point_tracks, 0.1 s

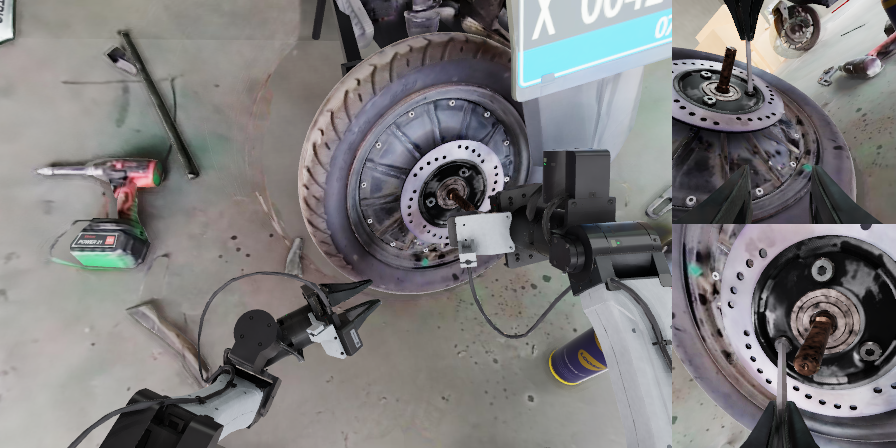R 229 -10 704, -20 -15 97, -18 -97 -19, 5. L 49 109 738, 89 -42 16, 39 90 20, 32. Camera 892, 0 -48 -87
0: (542.9, 230.6, 0.588)
1: (493.5, 225.7, 0.706)
2: (491.4, 208.8, 0.702)
10: (297.0, 330.3, 0.719)
11: (374.2, 309.3, 0.744)
12: (361.6, 279.9, 0.733)

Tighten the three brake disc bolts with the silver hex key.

0: (541.1, 221.2, 0.589)
1: (491.8, 215.7, 0.707)
2: (490.2, 202.5, 0.703)
10: (297.0, 330.3, 0.719)
11: (374.2, 309.5, 0.744)
12: (361.5, 279.8, 0.733)
